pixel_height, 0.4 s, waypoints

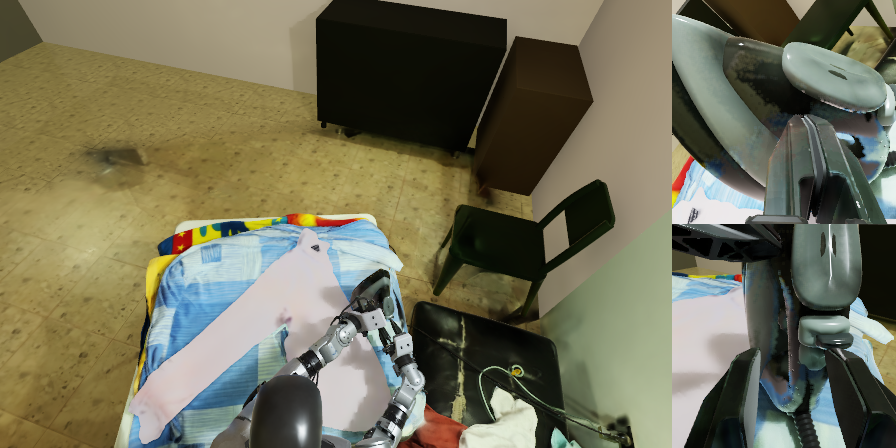R 179 987 411, -35 2 94, 94 2 35, 33. L 147 936 451, 67 33 67, 39 61 -69, 0. Camera 1107, 2 78 63, 100 -3 0

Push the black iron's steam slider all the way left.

R386324123503500500501 L376305171500500500500
